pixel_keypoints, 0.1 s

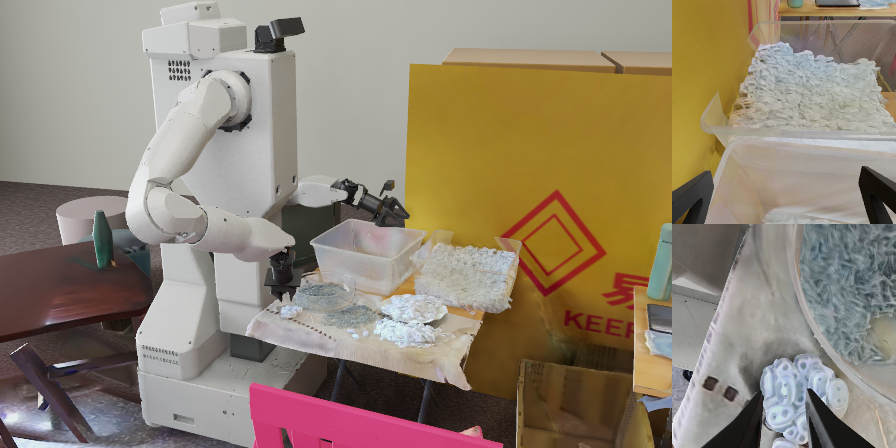R -146 216 1908, 4 74 67, 100 3 -9, 26. L 221 -13 2141, 88 45 -16, -33 33 -88, 89. Camera 902, 0 -94 -34

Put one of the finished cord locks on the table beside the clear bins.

R447572501445613501457613502
